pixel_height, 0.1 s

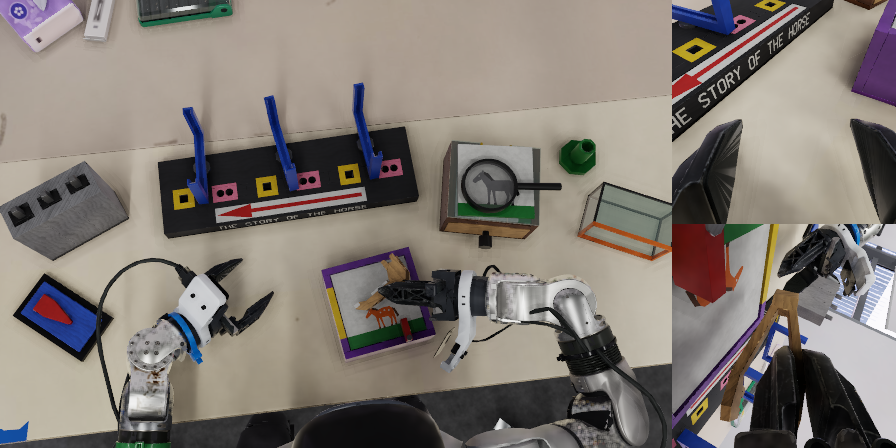R 64 844 155, -93 36 12, -38 -88 -28, 6. L -116 910 182, 68 36 64, 69 -1 -72, 61. Camera 958, 0 96 28, 100 0 0

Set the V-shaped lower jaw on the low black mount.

R373271146518493510494 L258270078490505479499
